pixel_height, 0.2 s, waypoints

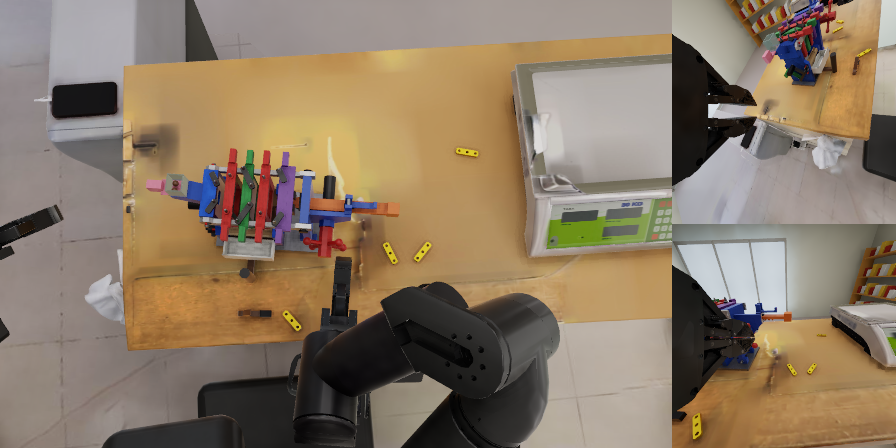R 11 968 140, 6 51 86, -3 86 -51, 0. L -454 893 204, 28 82 51, -90 41 -17, 20. Camera 1113, 0 98 21, 100 0 0

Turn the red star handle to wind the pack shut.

R343263140501501500500 L048217220500500500501
